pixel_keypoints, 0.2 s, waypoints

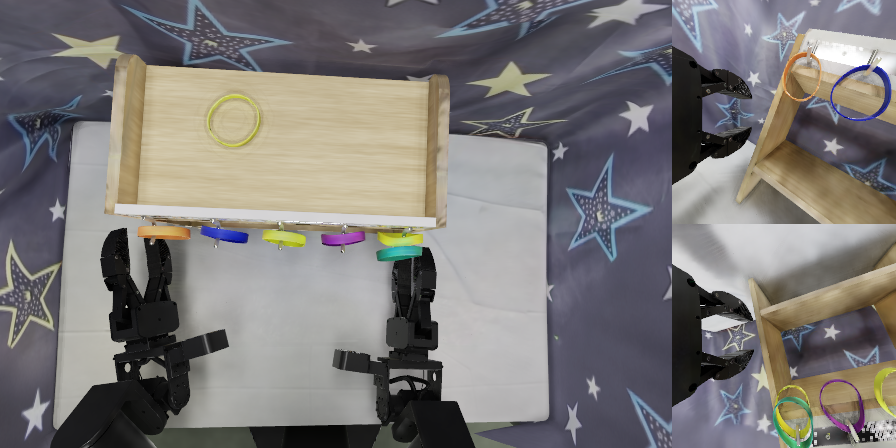R 132 53 701, 7 -97 24, 31 -21 -93, 54. L -311 20 632, -19 -97 15, 35 8 93, 54. Camera 852, 4 -6 -100

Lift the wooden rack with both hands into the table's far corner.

R551646588542548564552546557 L355637639370535618354533631
